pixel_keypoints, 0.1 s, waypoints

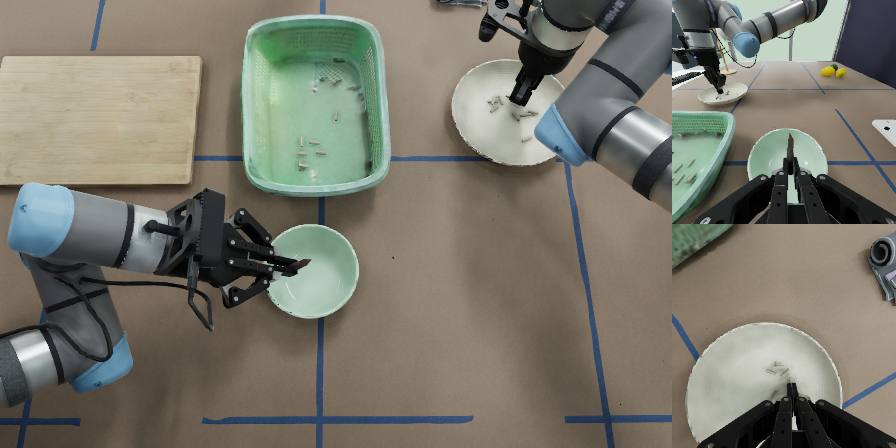R 300 -210 905, 0 32 95, 50 -82 27, 4. L -67 58 743, 81 21 54, -1 94 -35, 11. Camera 796, 1 -35 -94

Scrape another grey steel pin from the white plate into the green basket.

R710238457680315463685302462 L368540500451576502451554498
